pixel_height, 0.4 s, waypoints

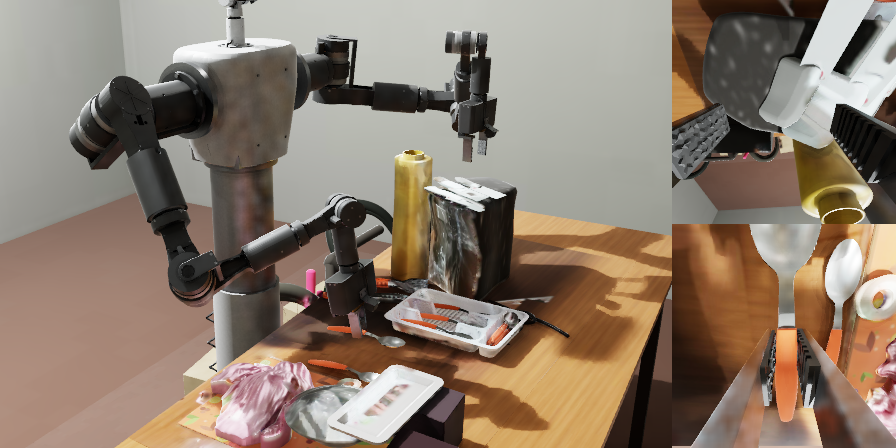R 51 817 1561, 16 98 -8, -51 1 -86, 15. L 362 542 2019, -1 100 -1, -57 -2 -82, 80. Camera 894, 0 34 94, 100 0 0

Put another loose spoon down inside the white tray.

R412307083511506494485 L474154351
